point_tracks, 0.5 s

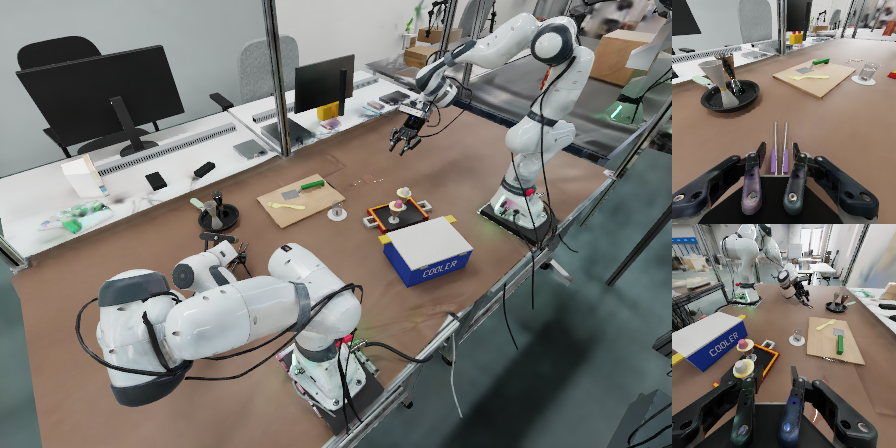R 257 -311 1392, -54 84 -5, -76 -46 47, 45. L -371 110 1216, 11 -10 99, 99 12 -10, 44. Camera 964, 0 -72 -70
0: (410.9, 127.9, 1.398)
1: (402.6, 153.9, 1.376)
2: (389.8, 148.5, 1.407)
10: (222.0, 260.3, 1.097)
11: (244.8, 254.6, 1.213)
12: (228.4, 252.5, 1.219)

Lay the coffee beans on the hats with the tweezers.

0: (410.9, 127.9, 1.397)
1: (402.7, 153.9, 1.376)
2: (389.8, 148.5, 1.407)
10: (222.5, 263.2, 1.105)
11: (245.4, 257.2, 1.221)
12: (229.0, 255.2, 1.227)
